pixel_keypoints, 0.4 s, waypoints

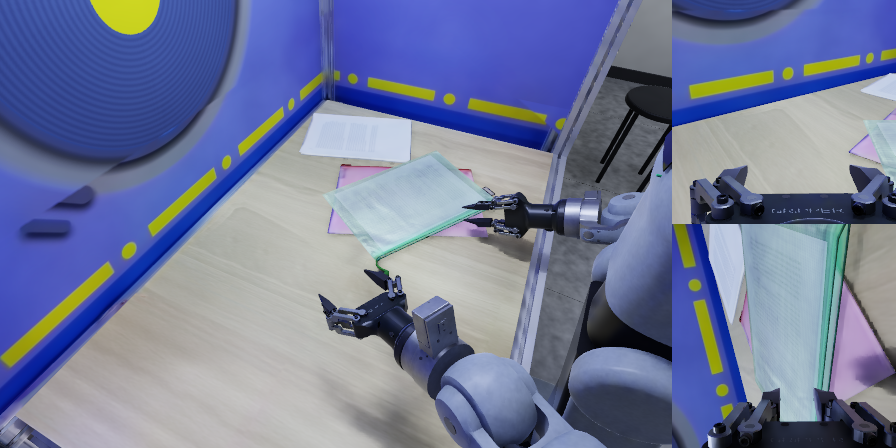R 288 -23 895, -79 -6 61, 23 90 38, 28. L 12 97 673, -51 -32 80, 84 -40 37, 88. Camera 685, -1 -70 -72

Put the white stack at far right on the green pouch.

R689461497628444489631476498 L551643500535565501478612499
